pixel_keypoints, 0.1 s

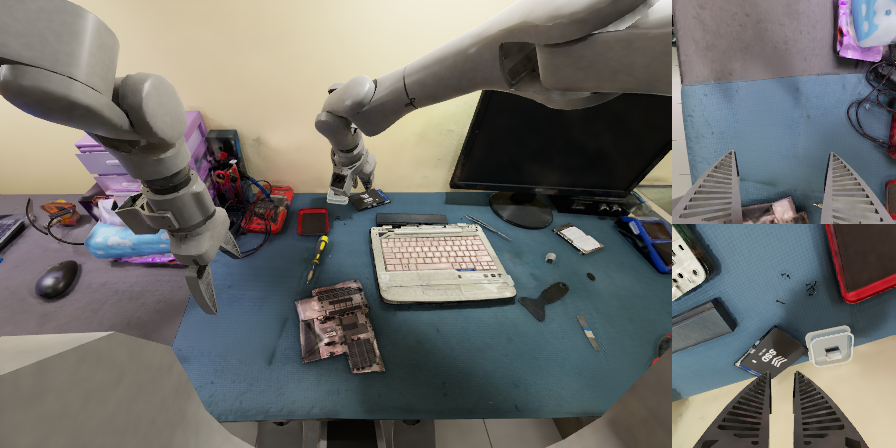R 77 -115 814, 22 26 94, -91 -30 29, 29. L -218 111 529, 1 70 71, 8 -71 70, 114. Base. Head 0 44. Camera 571, -1 -70 -72

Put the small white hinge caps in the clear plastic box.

R528419490541450489529444489 L367525500401542503374635496 B500500500 E500500
